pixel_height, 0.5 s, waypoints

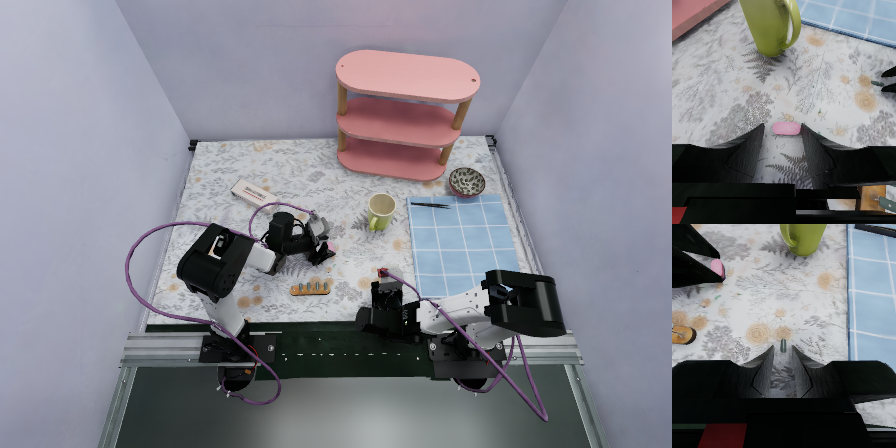R 117 928 336, -12 44 89, 99 -1 14, 27. L -33 929 479, 86 37 35, 38 0 -93, 58. Camera 949, -1 86 51, 100 1 0

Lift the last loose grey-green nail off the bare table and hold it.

R381289017500501500499 L329247019499503498501
